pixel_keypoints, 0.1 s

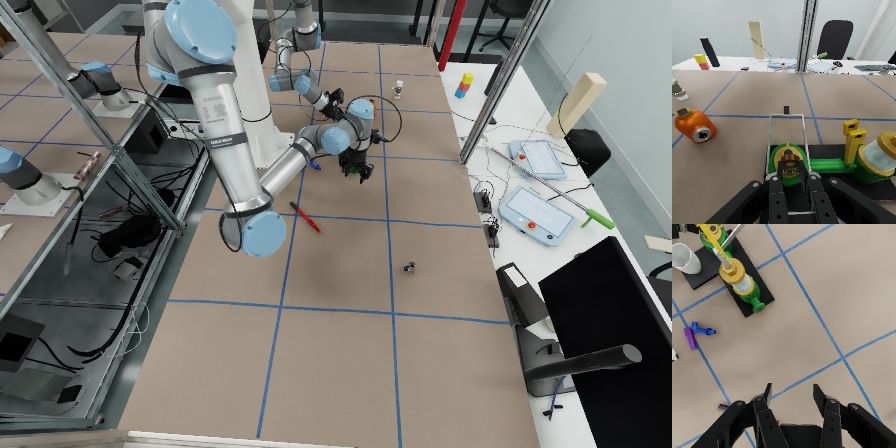R 73 -183 1139, -2 56 83, 83 47 -30, 66. L 65 -486 1431, 70 41 58, -2 82 -57, 27. Camera 1009, 1 -56 -83

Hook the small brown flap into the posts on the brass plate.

R521397500510426498526437502 L498331496513357505513353494
